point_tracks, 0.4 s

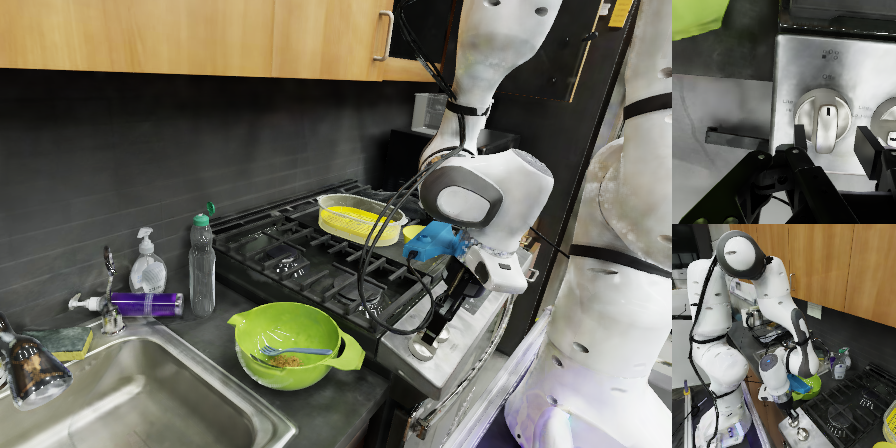R 176 195 735, -29 82 48, 54 -28 80, 42. Camera 522, 11 -92 -38
0: (463.0, 281.8, 0.677)
1: (427.3, 340.5, 0.711)
2: (439.1, 323.8, 0.760)

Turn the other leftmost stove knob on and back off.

0: (458.7, 289.1, 0.685)
1: (422.9, 346.4, 0.719)
2: (434.5, 329.6, 0.768)
